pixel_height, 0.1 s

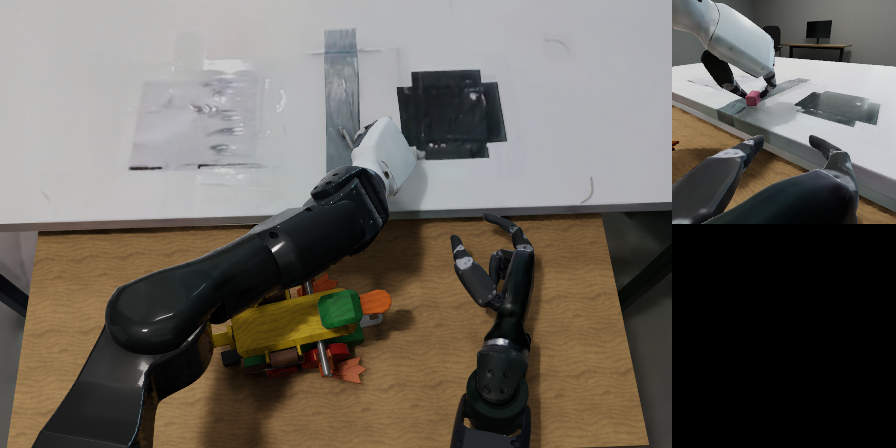R 178 872 393, -58 14 80, 81 0 59, 45, tips 0 96 172, 1 158 187, -13 98 116, -31 103 119, -51 105 116. L 40 879 482, -17 96 22, 78 -1 63, 23, tips 37 93 173, 37 135 183, 37 94 119, 53 96 115, 70 102 112. Camera 905, 0 91 42, 100 0 0

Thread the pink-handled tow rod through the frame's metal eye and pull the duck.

R471231033500500500497t500500500i500500500 L373177027500497500477t500500500i500500500m500500500l500500500
